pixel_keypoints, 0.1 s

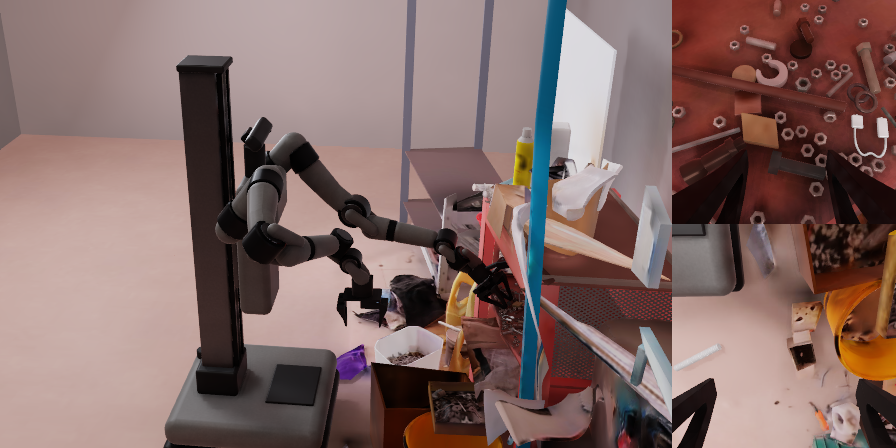R 74 269 2288, 3 91 41, 99 2 -12, 89. L 498 226 2446, 68 73 -6, -48 38 -79, 50. Camera 1273, 0 -90 -43

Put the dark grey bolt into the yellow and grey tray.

L641571499665623501673609498
